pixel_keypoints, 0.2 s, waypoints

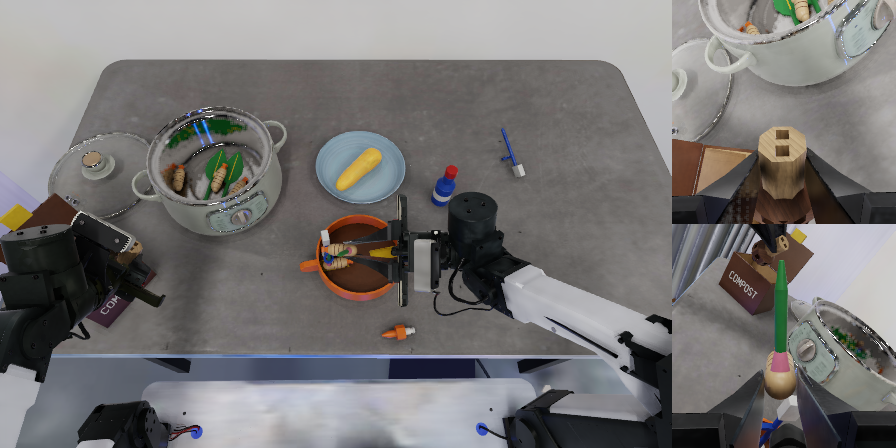R 26 40 620, -97 1 24, -2 -100 -4, 19. L -316 47 608, -4 -27 96, 84 51 18, 26. Camera 739, 0 -47 -88

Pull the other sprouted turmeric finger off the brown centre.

R595540500517548499516529500 L238596499286544492272539499
